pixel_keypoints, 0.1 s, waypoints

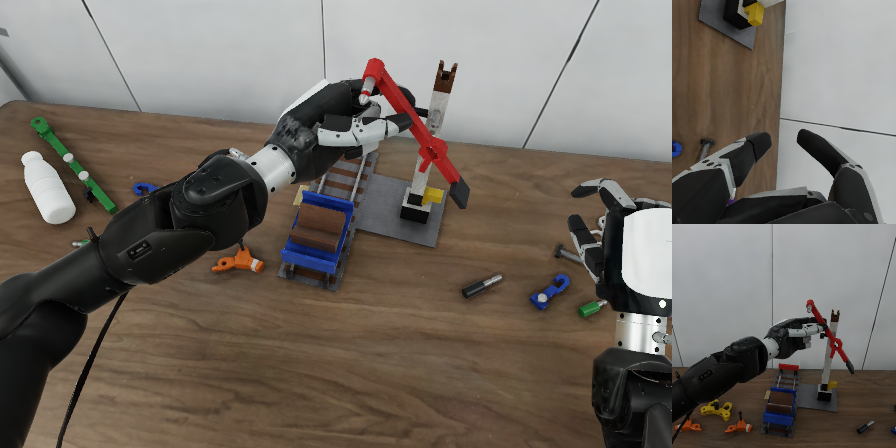R 301 -21 653, -16 -41 90, 1 -91 -41, 20, tips -8 135 177, -5 176 172, -12 129 110, -34 125 105, -51 127 109. L 78 -119 561, 91 2 -42, 23 -86 46, 11, tips 50 141 168, 46 173 161, 41 132 105, 62 128 97, 78 128 96. Camera 759, -1 -47 -88

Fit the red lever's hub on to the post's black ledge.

R806539500736498502744449499t500501500i500499500 L474340503574317499571338508t500500500
